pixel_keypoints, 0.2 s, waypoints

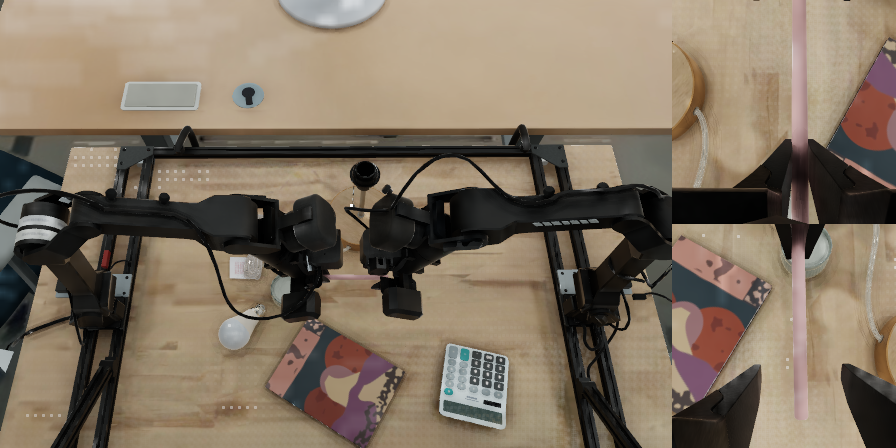R 70 84 905, -47 38 79, 0 -90 44, 42. L -22 91 920, 47 38 79, 0 90 -43, 7. Camera 1031, 0 -43 -90

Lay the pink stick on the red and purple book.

R609527473565595474562538477 L449543500487587502487570498
